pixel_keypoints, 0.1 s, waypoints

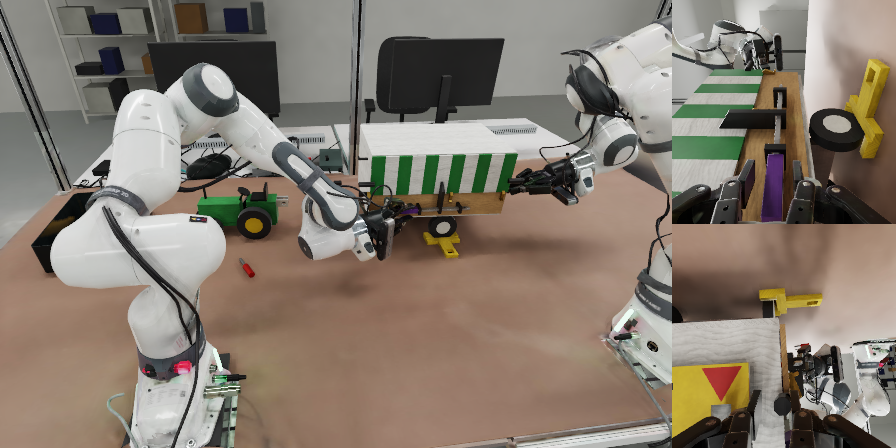R 541 -109 1195, -95 31 9, 8 51 -86, 25. L 216 -35 1162, 86 -27 44, 0 85 52, 34. Camera 723, 1 -85 -53

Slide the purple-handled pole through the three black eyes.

R714432497672444497679454497 L540498500571494502573467498
